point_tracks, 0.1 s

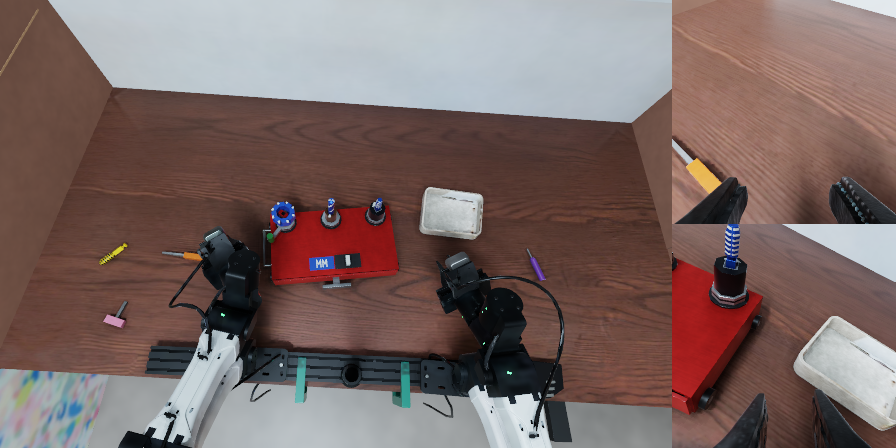R 233 85 795, -28 -66 69, 89 -45 -7, 21. L -265 48 846, -49 -57 66, 84 -51 18, 35. Camera 931, 1 -38 -92
0: (475.3, 309.7, 0.712)
1: (436.2, 267.9, 0.797)
2: (453.7, 259.3, 0.794)
10: (236.1, 280.3, 0.767)
11: (230.6, 238.8, 0.851)
12: (208.9, 251.4, 0.841)

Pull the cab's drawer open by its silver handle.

0: (466.8, 304.3, 0.704)
1: (421.8, 270.2, 0.792)
2: (436.5, 258.5, 0.790)
10: (232.7, 270.2, 0.768)
11: (218.1, 234.5, 0.851)
12: (199.9, 251.5, 0.840)
